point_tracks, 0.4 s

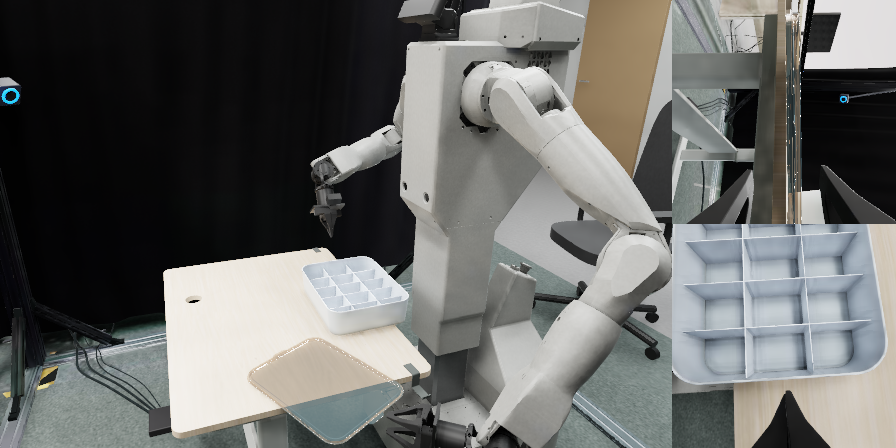R -15 32 1508, 16 96 -24, -96 9 -27, 0. L 115 407 966, -95 -11 31, -1 -94 -34, 41. Camera 714, 0 -94 -34
0: (325.5, 198.4, 1.537)
1: (334.3, 233.8, 1.511)
2: (328.2, 234.4, 1.505)
10: (452.6, 438.4, 0.929)
11: (392.9, 412.0, 0.956)
12: (391.9, 435.7, 0.976)

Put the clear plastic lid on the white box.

0: (325.5, 198.4, 1.537)
1: (334.3, 233.8, 1.510)
2: (328.2, 234.4, 1.505)
10: (431.2, 432.2, 0.941)
11: (373.0, 406.2, 0.968)
12: (372.1, 428.7, 0.988)
